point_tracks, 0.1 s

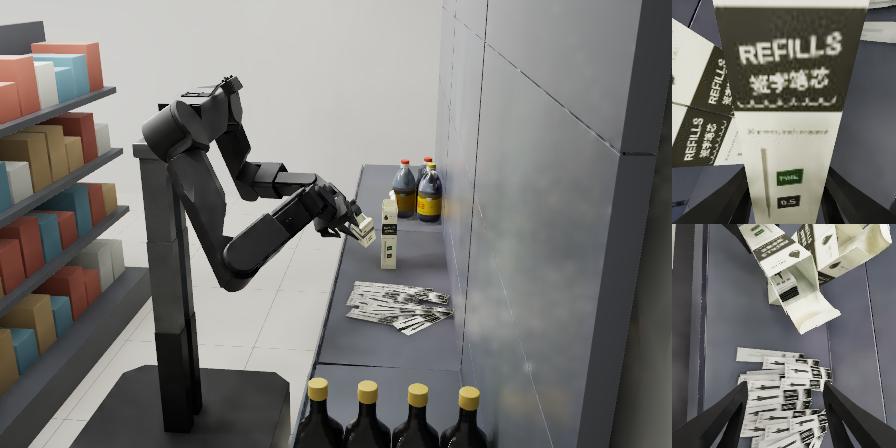R 30 13 1876, 56 47 68, 80 -50 -32, 59. L 80 25 2102, 68 70 -20, -73 68 -11, 46. Camera 840, 0 -94 -34
0: (322.0, 207.7, 1.794)
1: (335.4, 235.6, 1.889)
2: (358.4, 221.5, 1.863)
10: (335.4, 205.1, 2.126)
11: (354.0, 239.2, 2.099)
12: (369.4, 224.8, 2.106)

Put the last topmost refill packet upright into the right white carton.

0: (313.5, 213.9, 1.757)
1: (331.8, 239.1, 1.853)
2: (354.3, 226.9, 1.814)
10: (326.0, 216.0, 2.110)
11: (349.4, 244.6, 2.062)
12: (362.0, 231.0, 2.085)
